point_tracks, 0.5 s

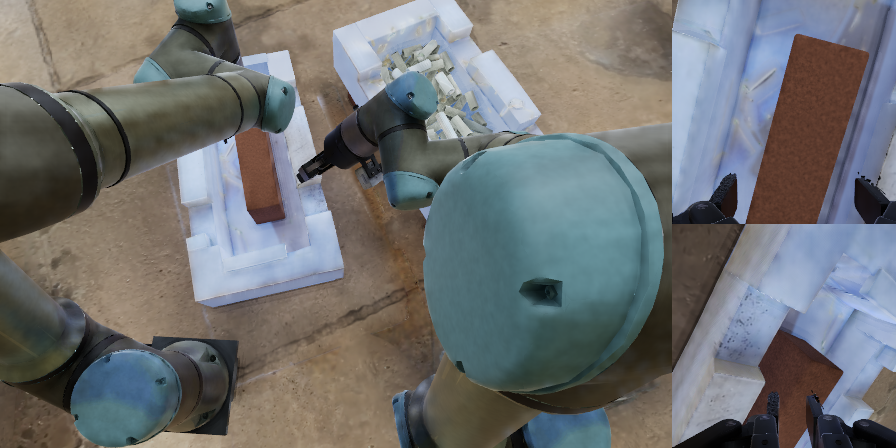R -62 -104 800, -59 28 76, -61 47 -64, 23. L -204 -204 846, -1 38 92, 88 -43 19, 85. Camera 925, -2 -31 -95
0: (340.7, 149.9, 0.709)
1: (313.1, 170.5, 0.814)
2: (299.7, 178.3, 0.787)
10: (230.5, 93.8, 0.735)
11: (265.4, 122.8, 0.856)
12: (221.3, 140.8, 0.836)

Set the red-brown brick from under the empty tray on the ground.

0: (346.7, 128.0, 0.756)
1: (312.4, 154.4, 0.844)
2: (310.0, 160.6, 0.832)
10: (230.1, 104.6, 0.725)
11: (269.0, 132.6, 0.842)
12: (221.7, 142.7, 0.836)
